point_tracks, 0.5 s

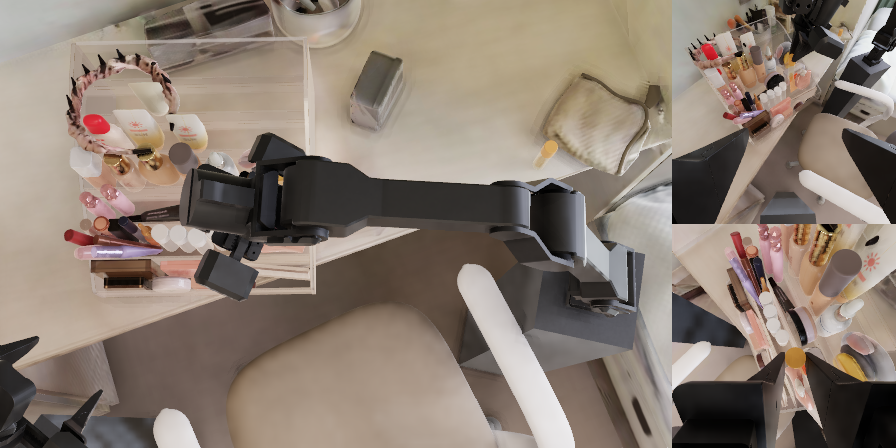R -123 -7 1006, -41 2 91, 38 -90 20, 17. L -288 155 876, 47 -45 76, 79 59 -14, 86. Camera 1179, 0 -23 -97
0: (268.0, 215.4, 0.897)
1: (227.9, 232.3, 1.002)
2: (240.2, 204.9, 1.009)
10: (-31.0, 446.9, 0.785)
11: (99.4, 404.0, 0.868)
12: (24.0, 341.3, 0.883)

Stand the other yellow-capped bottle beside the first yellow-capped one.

0: (283.0, 216.1, 0.871)
1: (240.6, 231.7, 0.977)
2: (251.8, 206.8, 0.983)
10: (-28.3, 442.9, 0.786)
11: (101.3, 402.5, 0.871)
12: (26.5, 339.6, 0.886)
